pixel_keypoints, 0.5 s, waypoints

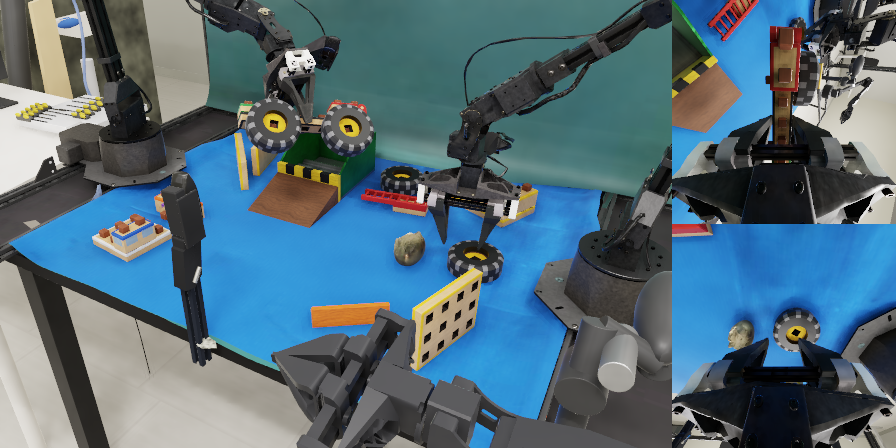R 202 23 927, 0 86 51, 93 18 -31, 46. L -54 -175 997, 39 89 -24, 33 -37 -87, 31. Camera 546, 0 -86 -51

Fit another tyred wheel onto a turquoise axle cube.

R627431510598524509641536510 L444262500470343514467352487
